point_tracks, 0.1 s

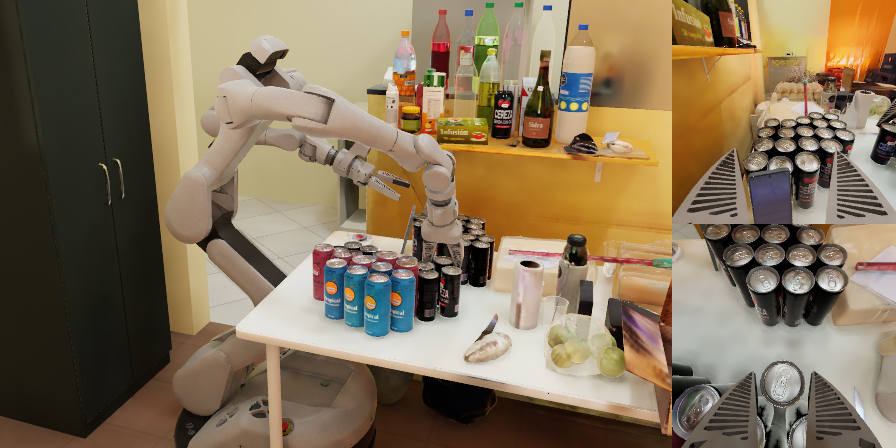R 296 111 1787, 15 72 68, 94 11 -32, 71. L 213 -107 2100, 88 45 -17, -34 34 -87, 119. Base. Camera 837, 0 -94 -34
0: (442.5, 233.2, 1.706)
1: (427.8, 262.3, 1.801)
2: (460.6, 266.6, 1.772)
10: (369.0, 174.8, 2.120)
11: (396.4, 197.5, 2.039)
12: (407.4, 184.6, 2.160)
base: (0.000, 0.000, 0.000)

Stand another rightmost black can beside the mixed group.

0: (442.6, 229.1, 1.701)
1: (427.5, 258.6, 1.796)
2: (461.0, 262.8, 1.767)
10: (369.1, 174.7, 2.120)
11: (396.4, 197.5, 2.039)
12: (407.4, 184.6, 2.160)
